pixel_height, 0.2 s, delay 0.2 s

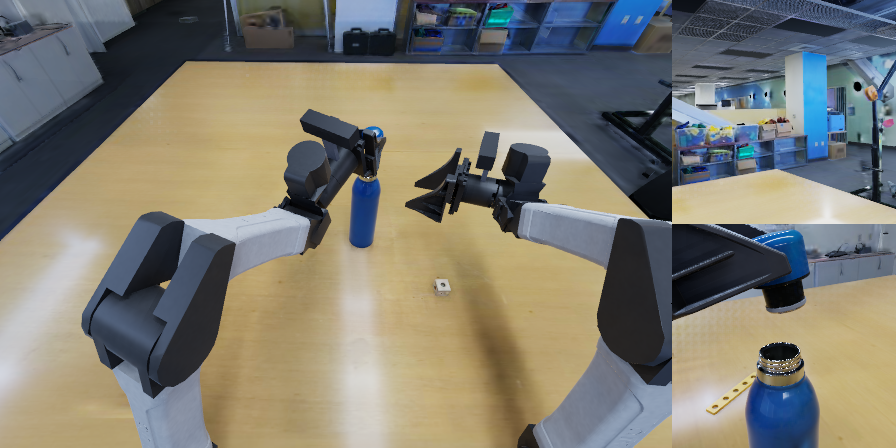R 175 419 482, -90 8 43, 43 3 90, 74. L 74 310 528, 55 -33 77, 82 2 -58, 40. Camera 617, 0 73 69, 100 -1 0

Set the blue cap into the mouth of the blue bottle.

R416195198500500500500 L370150281495499503460
